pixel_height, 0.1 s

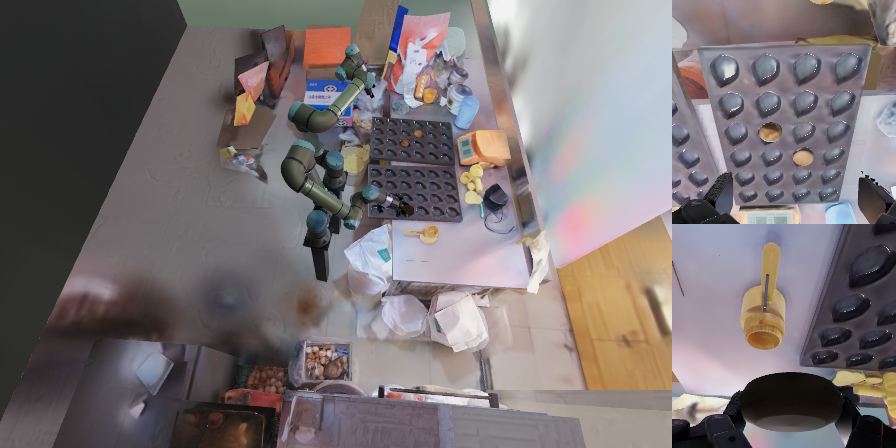R 401 1551 890, 77 64 4, -5 0 100, 66. L 238 1416 1668, 50 86 -6, 14 0 99, 88. Camera 1828, 0 89 46, 100 0 0

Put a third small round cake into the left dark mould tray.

R407198273500482500464 L374092412500500500499
